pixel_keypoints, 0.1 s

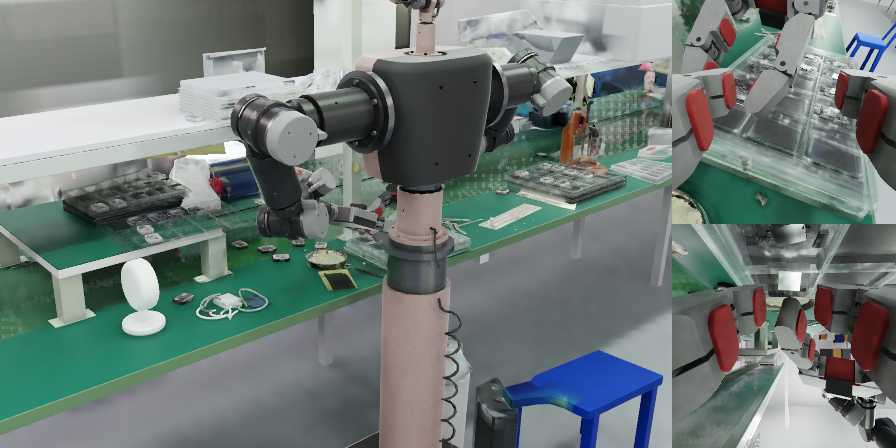R 91 25 2267, -70 65 -31, 58 26 -77, 53. L 144 16 2225, 59 17 79, 78 12 -61, 106. Base. Camera 860, 0 -94 -34

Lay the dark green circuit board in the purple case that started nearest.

R558471500524507499537516502 L528496500568511501535503499 B500500500
